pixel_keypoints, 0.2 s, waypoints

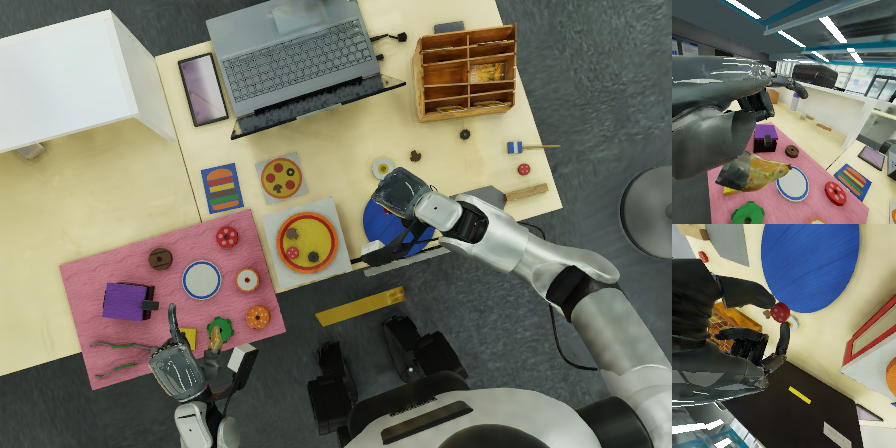R 115 -33 1166, 0 6 100, -81 -58 4, 24, tips 28 111 125, 18 142 135, 2 107 74, -20 110 78, -39 109 74. L -268 186 1064, 2 -70 71, 68 54 50, 96, tips 56 -84 126, 70 -188 119, 28 -105 68, 7 -114 72, -12 -119 68. Camera 1263, 0 -6 -100

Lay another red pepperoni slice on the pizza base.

R544479489545493491535481490t500500500i500500500
